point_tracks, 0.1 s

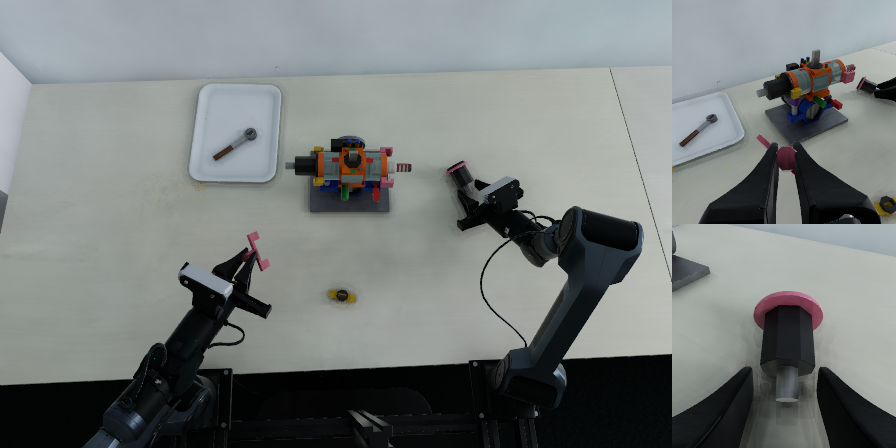R 306 -77 1067, -45 -60 65, 87 -47 17, 43. L -152 57 811, 43 -74 52, 89 42 -14, 14. Camera 993, 1 -34 -94
0: (506.5, 221.9, 0.988)
1: (458.7, 196.6, 1.062)
2: (481.3, 183.9, 1.072)
10: (208.3, 315.3, 0.749)
11: (256.5, 261.4, 0.809)
12: (239.6, 252.9, 0.813)

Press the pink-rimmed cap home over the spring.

0: (506.8, 222.3, 0.989)
1: (459.3, 197.0, 1.063)
2: (481.5, 184.7, 1.073)
10: (208.4, 315.4, 0.749)
11: (253.1, 259.7, 0.809)
12: (243.1, 254.7, 0.812)
